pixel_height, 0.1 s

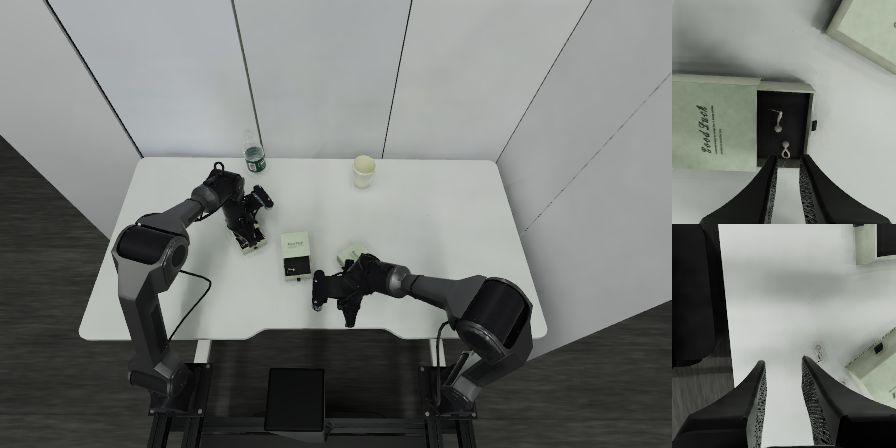R 41 864 309, -14 98 11, 0 -11 99, 24. L -227 871 493, -1 100 -2, 55 -1 -84, 16. Camera 941, 2 85 52, 100 -3 0

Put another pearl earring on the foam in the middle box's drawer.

R344298071498495497501 L244235070500500500499
